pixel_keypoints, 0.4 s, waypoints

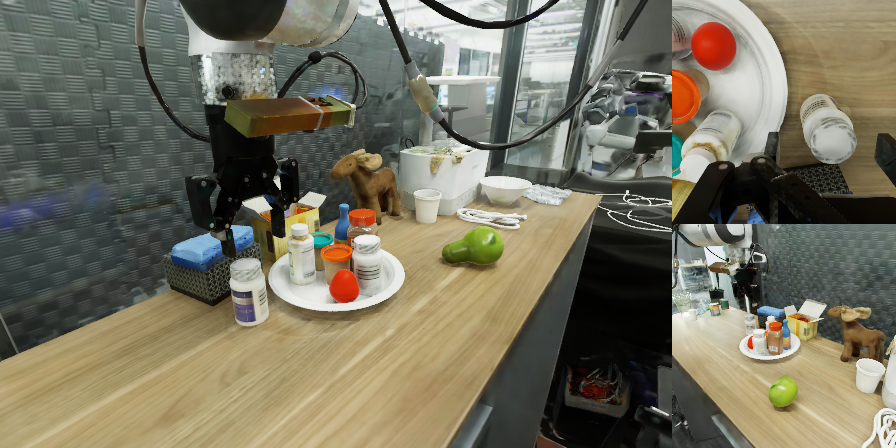R -103 25 444, 3 93 36, -67 29 -69, 68. Camera 298, -3 -93 -37

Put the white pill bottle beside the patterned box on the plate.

R395395504434519501379551510
